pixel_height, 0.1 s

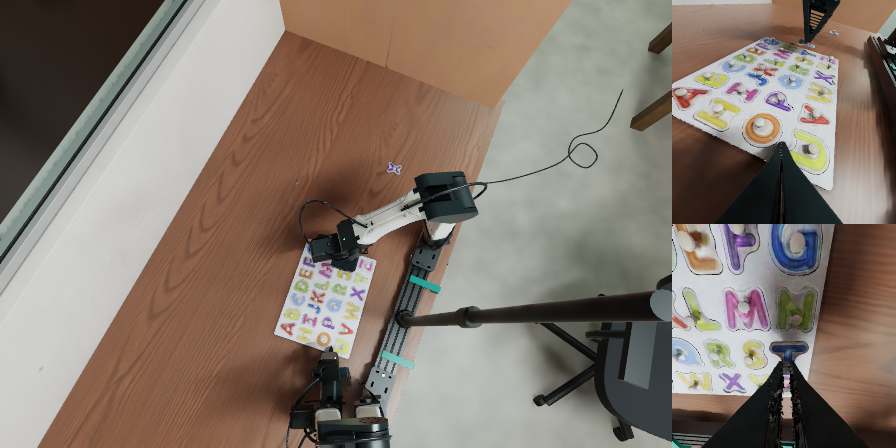R 33 1070 215, -4 100 0, 27 1 96, 8. L -8 1097 -47, 0 47 88, 99 -14 7, 0. Camera 1115, 0 96 29, 100 0 0

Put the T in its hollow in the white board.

R349259034502501495492 L332355001485502499500
